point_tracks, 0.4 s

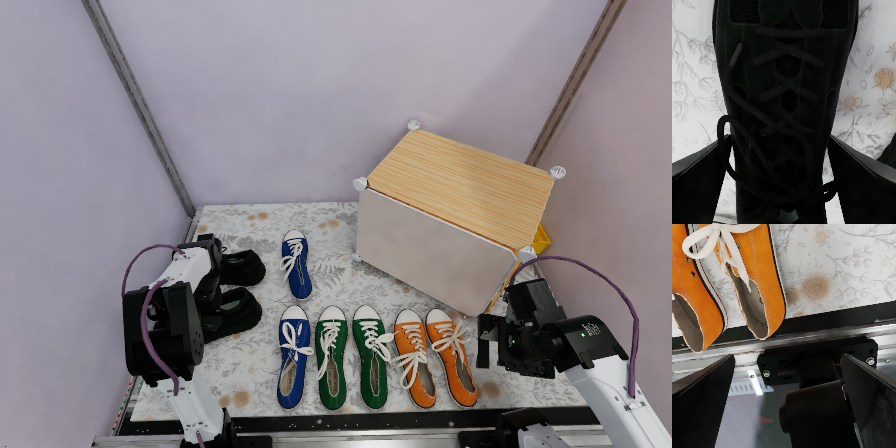R 344 293 705, 2 38 93, 99 15 -8, 86. L -336 242 898, -40 70 59, -30 -71 64, 77. Camera 894, 0 -66 -75
0: (529.5, 364.6, 0.594)
1: (474.5, 359.6, 0.710)
2: (526.5, 368.8, 0.701)
10: (218.6, 288.1, 0.828)
11: (208.8, 299.2, 0.930)
12: (210.8, 331.3, 0.867)

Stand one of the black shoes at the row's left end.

0: (529.4, 364.5, 0.594)
1: (474.3, 359.7, 0.710)
2: (526.6, 368.8, 0.701)
10: (207.9, 286.6, 0.781)
11: (201.9, 300.8, 0.878)
12: (197.5, 321.0, 0.840)
